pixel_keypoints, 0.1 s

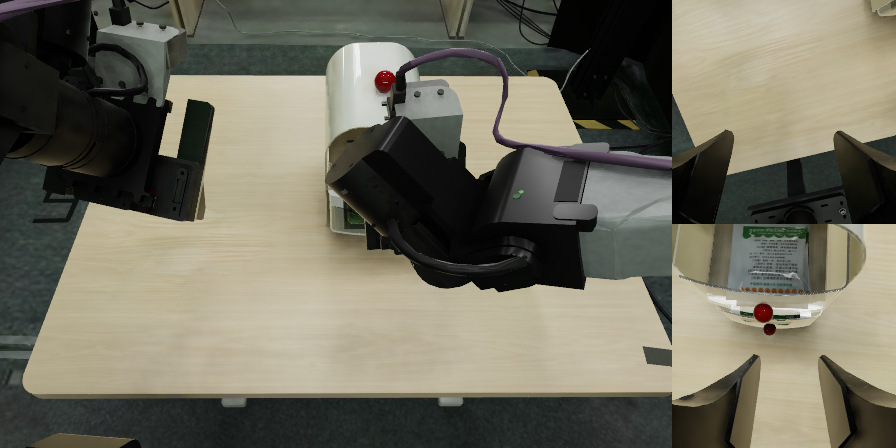R 76 -17 532, -5 -37 93, 99 -10 2, 47. L -176 -27 466, 13 3 99, 97 21 -14, 84. Camera 567, 1 -59 -81

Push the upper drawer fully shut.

R652531458575482469641473477 L240436500373475499273442500
